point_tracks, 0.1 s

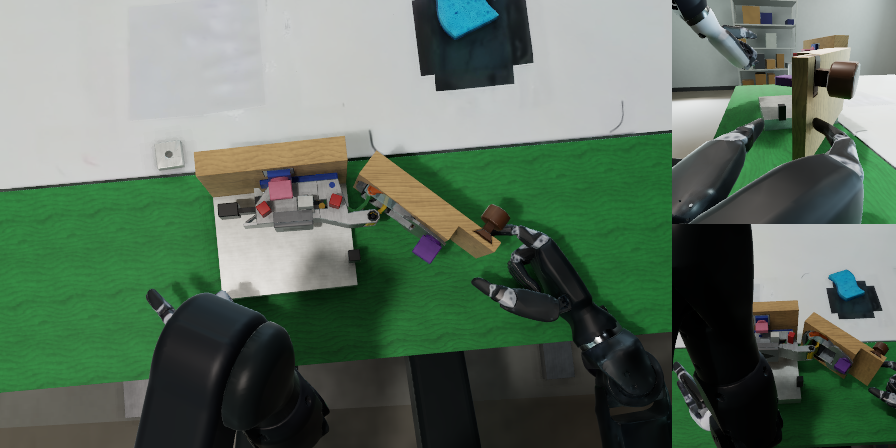R 175 46 1138, -99 -11 -2, 10 -99 13, 46, tips 6 90 174, 8 154 188, -6 94 121, -25 98 124, -43 98 120. L -202 83 1059, -72 -68 -12, -22 7 97, 61, tips 4 105 165, 4 186 166, 14 113 108, 34 116 106, 51 119 104. Camera 1218, 0 -13 -99
0: (581.9, 272.7, 1.140)
1: (480.2, 289.7, 1.133)
2: (484.8, 234.8, 1.142)
3: (0.006, 0.090, 0.174)
4: (0.008, 0.154, 0.188)
5: (-0.006, 0.094, 0.121)
6: (-0.025, 0.098, 0.124)
7: (-0.043, 0.098, 0.120)
10: (233.4, 370.5, 1.073)
11: (152.8, 298.5, 1.099)
12: (155.5, 299.2, 1.019)
13: (0.004, 0.105, 0.165)
14: (0.004, 0.186, 0.166)
15: (0.014, 0.113, 0.108)
16: (0.034, 0.116, 0.106)
17: (0.051, 0.119, 0.104)

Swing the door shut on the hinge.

0: (576.9, 278.6, 1.140)
1: (474.7, 297.7, 1.133)
2: (480.4, 237.0, 1.142)
3: (0.006, 0.091, 0.174)
10: (233.5, 370.4, 1.073)
11: (153.0, 298.4, 1.098)
12: (155.6, 299.1, 1.020)
